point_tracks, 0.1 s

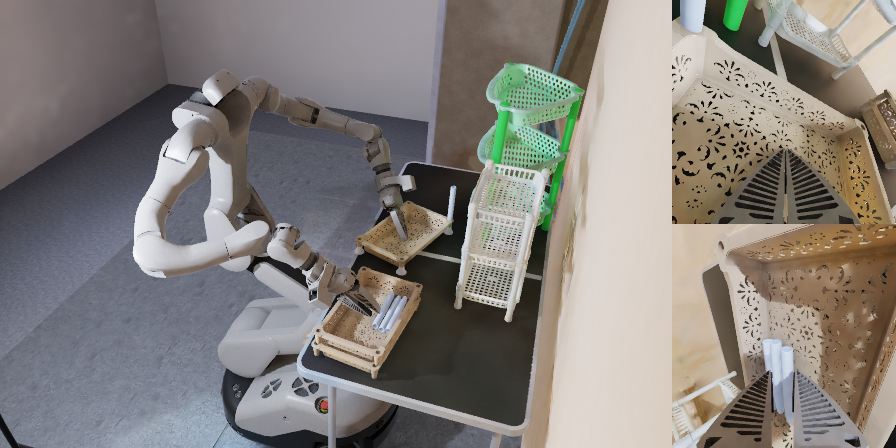R 102 243 1712, 72 58 39, -66 37 66, 27. L 239 46 2117, 27 94 -22, -46 -7 -88, 0. Camera 1253, 0 -83 -56
0: (341.8, 287.2, 1.665)
1: (377.9, 307.8, 1.697)
2: (366.3, 312.3, 1.728)
10: (394.4, 205.1, 2.143)
11: (403.4, 237.0, 2.108)
12: (405.5, 237.3, 2.126)

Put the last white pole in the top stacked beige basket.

0: (337.0, 284.9, 1.663)
1: (373.0, 305.7, 1.695)
2: (361.2, 310.2, 1.727)
10: (393.6, 206.0, 2.151)
11: (402.4, 238.0, 2.118)
12: (404.4, 238.2, 2.136)
